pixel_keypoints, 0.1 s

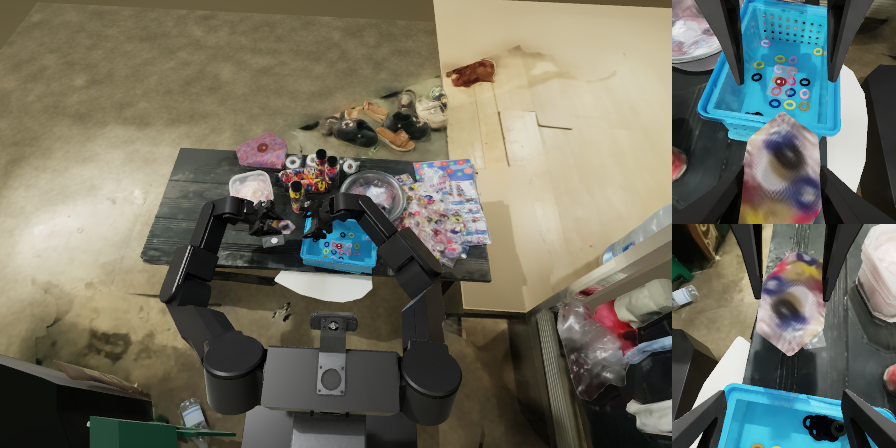R -99 8 1231, -72 37 59, -5 -87 49, 72. L -187 6 1232, 78 30 55, 1 87 -49, 47. Camera 1276, 1 -49 -87

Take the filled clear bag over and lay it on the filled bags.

R497479498471521497471481501 L412486501444514502445492498
